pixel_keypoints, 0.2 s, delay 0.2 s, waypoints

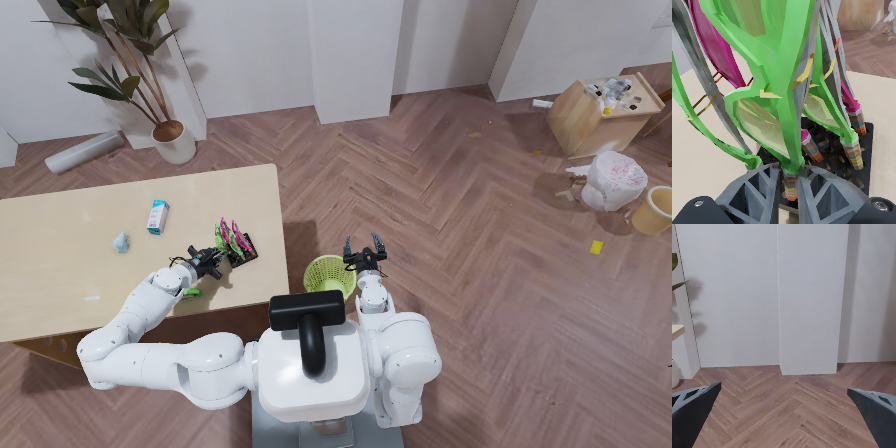R 91 49 1422, -13 -78 62, 99 -10 8, 85. L -391 98 1415, 48 -37 79, 73 66 -14, 10. Camera 1326, -2 -51 -86

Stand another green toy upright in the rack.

L367569512395548512391543511
